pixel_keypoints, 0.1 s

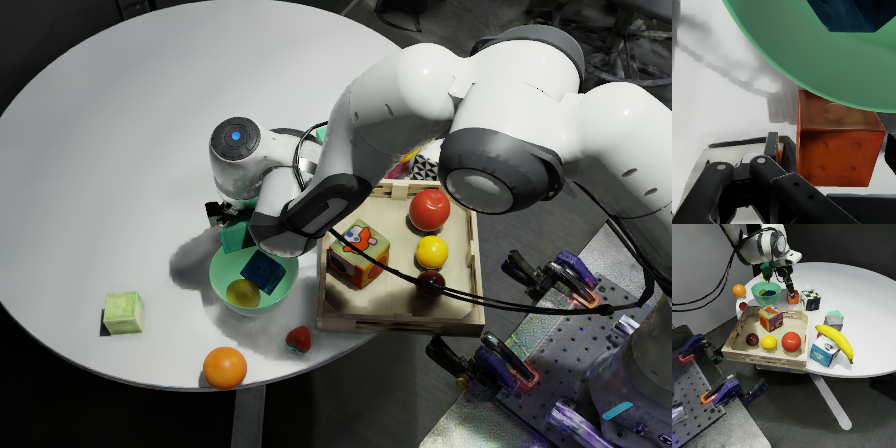R -159 -8 1287, -6 32 94, -96 25 -14, 77. Camera 1110, 0 -56 -83

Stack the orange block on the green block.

R409461511439486511385505509
